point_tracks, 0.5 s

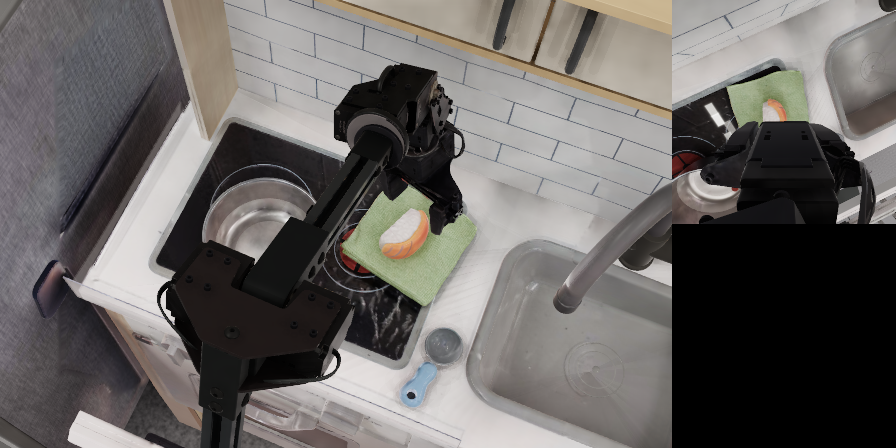R 77 -20 848, 12 55 83, 69 56 -46, 50. Camera 856, 0 -42 -91
0: (412.6, 120.4, 0.748)
1: (391.7, 182.2, 0.864)
2: (446.5, 223.5, 0.832)

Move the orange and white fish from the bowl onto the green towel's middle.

done
